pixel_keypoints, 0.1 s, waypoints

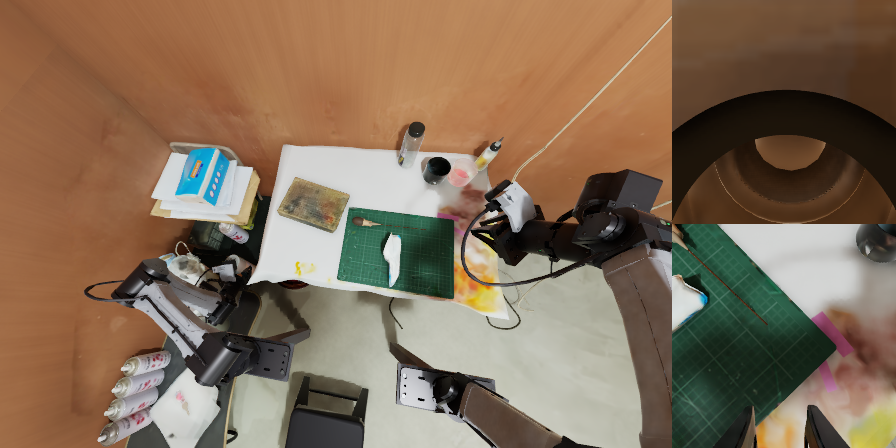R 305 11 490, -30 -11 95, 79 -59 18, 25. L -381 186 950, 4 -50 86, 98 -14 -13, 61. Camera 643, -7 -36 -93

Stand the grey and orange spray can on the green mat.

R710521498636518498653496500 L373599382393561399382563389
